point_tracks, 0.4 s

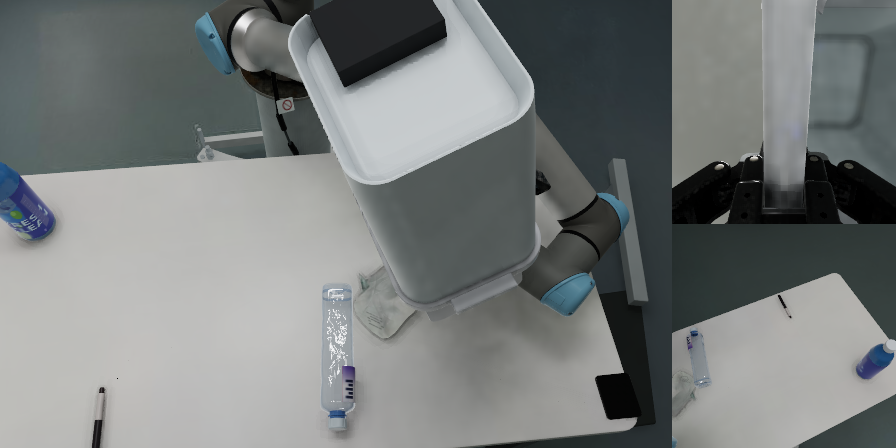R 208 -64 714, -24 -38 -90, -91 40 7, 22. Camera 979, 1 -46 -89
0: (500.1, 210.8, 0.822)
1: (518.1, 165.7, 0.713)
2: (486.6, 179.6, 0.716)

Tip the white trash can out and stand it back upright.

0: (506.8, 210.5, 0.823)
1: (527.3, 166.0, 0.715)
2: (512.5, 171.8, 0.715)
